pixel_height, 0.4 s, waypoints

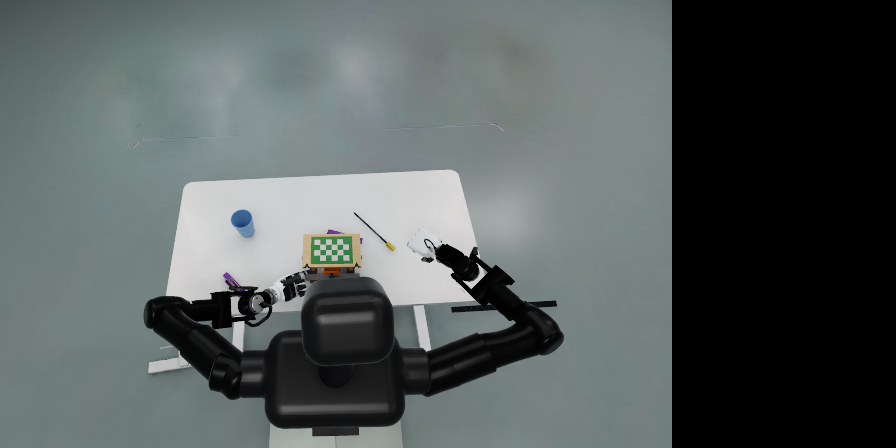R 276 1141 481, -14 98 -10, -59 0 81, 29, tips -45 122 184, -47 172 203, -49 123 148, -68 130 138, -88 137 128. L -93 1176 439, 76 -17 62, -10 92 37, 31, tips 36 111 189, 39 178 200, 43 125 148, 65 130 140, 85 134 133. Camera 1309, 0 88 47, 100 0 0

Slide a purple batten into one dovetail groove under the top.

R419256169500500500506t500501500i500500500 L299270135526510522511t500499500i500502500
